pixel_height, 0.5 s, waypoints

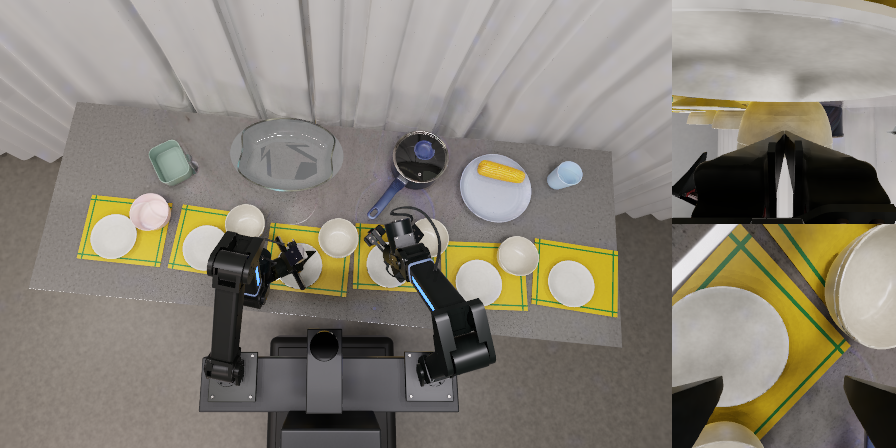R 140 1116 160, -18 97 19, -65 -26 72, 85. L -62 1186 169, 80 41 43, -48 2 88, 0. Camera 1238, 1 98 21, 100 -1 0

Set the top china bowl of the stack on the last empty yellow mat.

R354250086500484500501 L312253053500500500500
